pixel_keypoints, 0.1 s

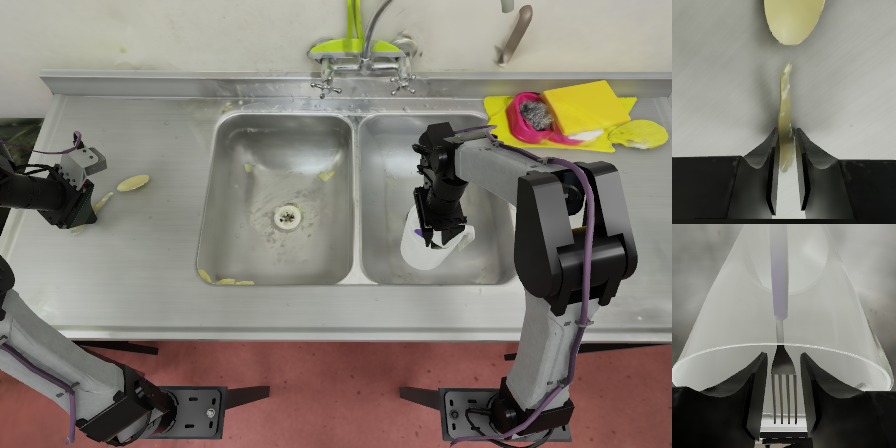R 210 31 789, 3 46 89, 100 -8 1, 31. L -508 -19 764, 27 5 96, 76 60 -24, 14. Camera 870, 0 -38 -92

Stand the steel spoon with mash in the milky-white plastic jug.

R620456428589503440618500440 L193479498258491500252483496
